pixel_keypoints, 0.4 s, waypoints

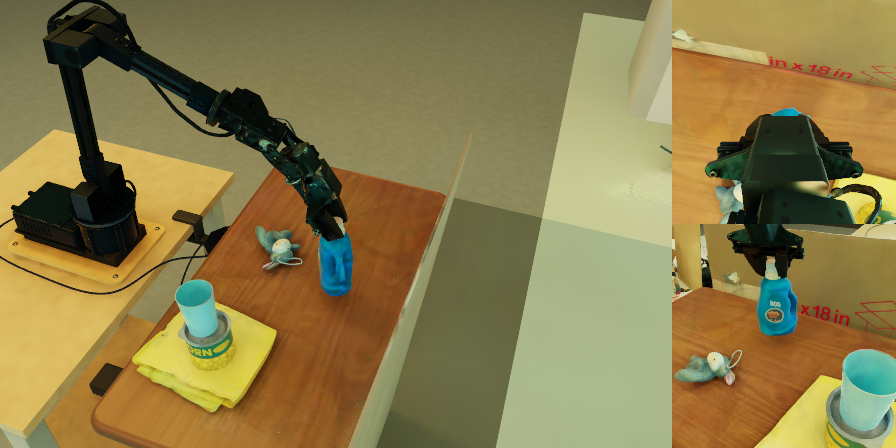R -2 1 879, 49 70 51, -17 66 -74, 24. Camera 730, 0 -74 -67

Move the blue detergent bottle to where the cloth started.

R450427504497512499493536508
